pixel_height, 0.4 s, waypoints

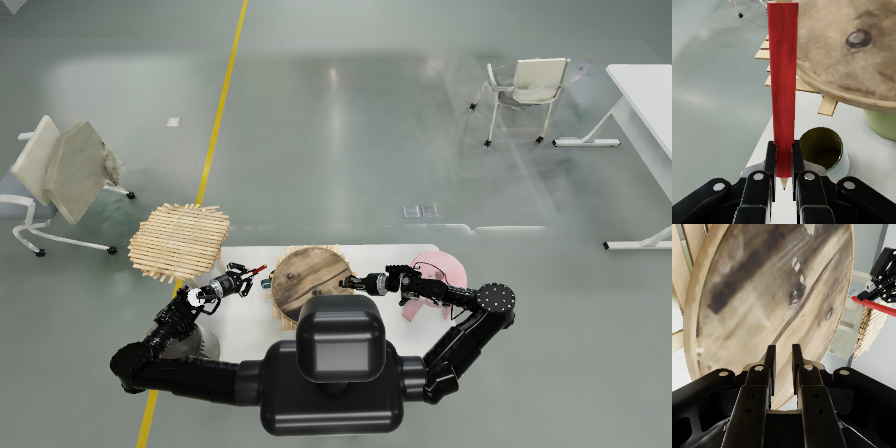R 44 1101 429, -76 61 24, -63 -78 -2, 15. L -286 1142 488, 59 54 61, 44 42 -80, 13. Camera 1431, 1 85 52, 100 -2 0

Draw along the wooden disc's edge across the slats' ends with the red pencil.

R345282331498502507503 L249277269507526523487
